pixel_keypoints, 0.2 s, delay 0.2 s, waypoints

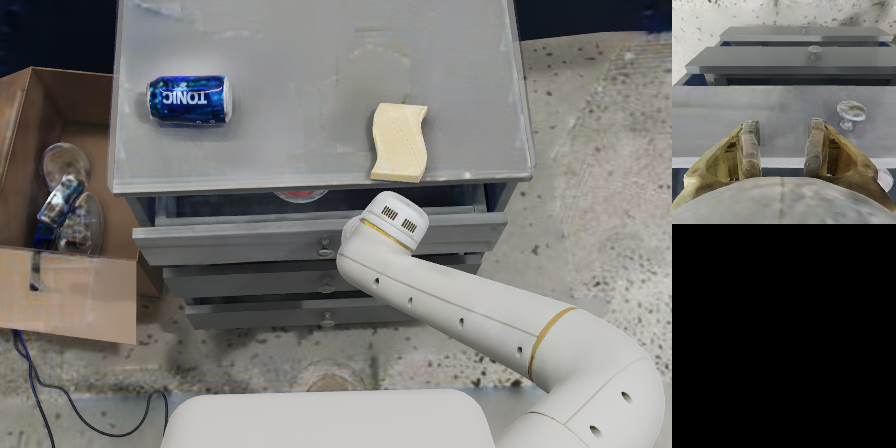R 54 27 1320, -2 3 100, -100 4 -2, 46. Camera 1083, 0 -38 -93

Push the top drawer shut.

R538511504552514503514516503
